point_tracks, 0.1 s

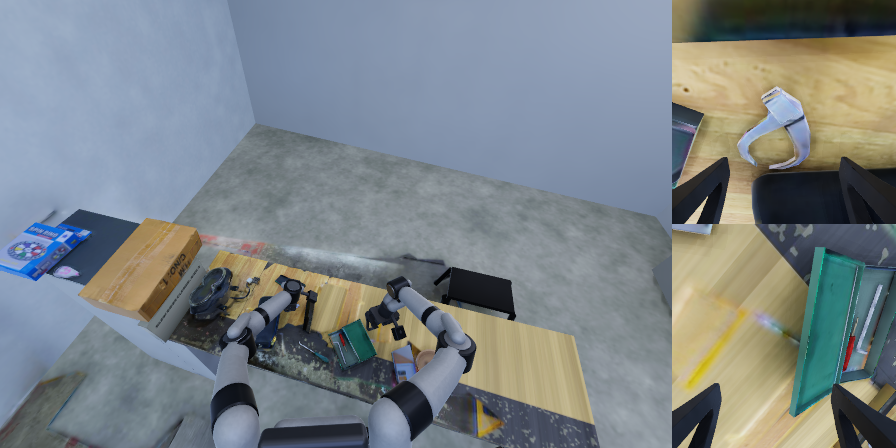R 153 387 1124, -27 75 60, -85 10 -52, 70. L -204 338 1266, -23 65 72, -9 73 -68, 69. Camera 1184, -2 -68 -73
0: (388.1, 307.0, 1.052)
1: (385.2, 322.3, 1.147)
2: (366.8, 328.8, 1.100)
10: (292.0, 289.0, 1.180)
11: (286.5, 312.4, 1.236)
12: (290.6, 293.5, 1.297)

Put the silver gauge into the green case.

0: (389.0, 307.6, 1.053)
1: (385.8, 323.1, 1.147)
2: (367.3, 329.5, 1.100)
10: (291.8, 289.3, 1.183)
11: (286.4, 312.4, 1.241)
12: (290.6, 293.3, 1.302)
